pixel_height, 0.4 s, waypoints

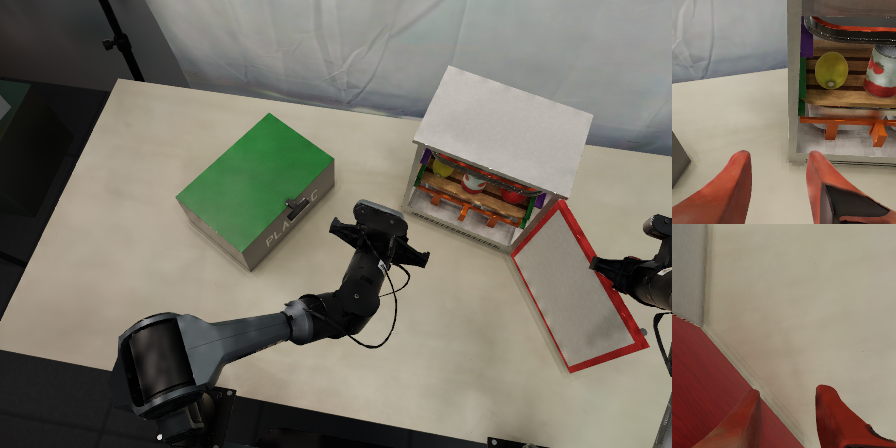R 463 720 247, 18 89 43, 92 1 -39, 30. L 89 744 363, 32 44 84, 93 3 -37, 29. Camera 970, 0 90 43, 100 0 0

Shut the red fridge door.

R597296244501500499499 L362229222495501502501
